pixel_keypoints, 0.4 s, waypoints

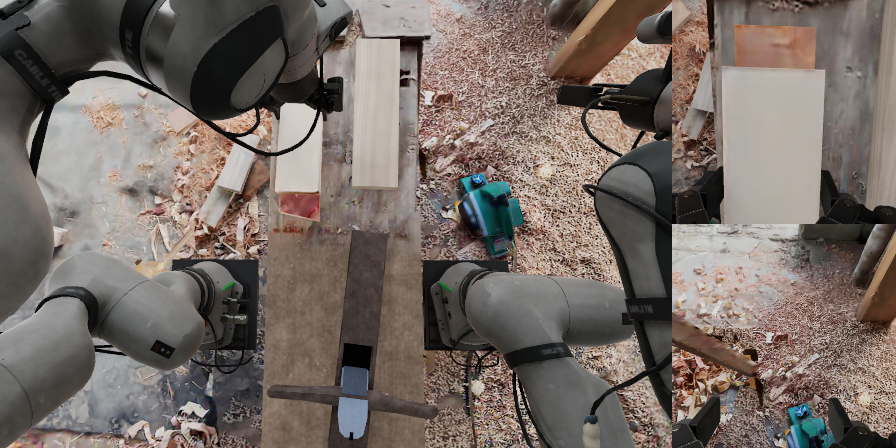R 407 -211 542, 1 -42 91, 100 3 0, 89. L -58 -188 578, 3 11 99, 100 5 -3, 77. Camera 1175, 1 -9 -100

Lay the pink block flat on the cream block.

L443241372493314399424311400
